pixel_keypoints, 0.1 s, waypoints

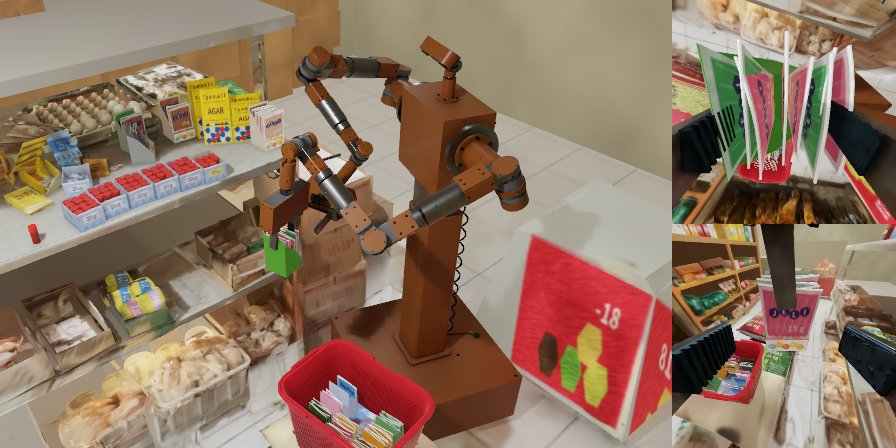R -91 -1 1835, -54 70 -47, -82 -32 47, 88. L -150 39 1759, -11 78 62, 57 -46 68, 68. Camera 957, 0 -83 -56

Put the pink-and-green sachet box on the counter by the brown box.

R482473487474525487445507487 L450470502457510501438530505
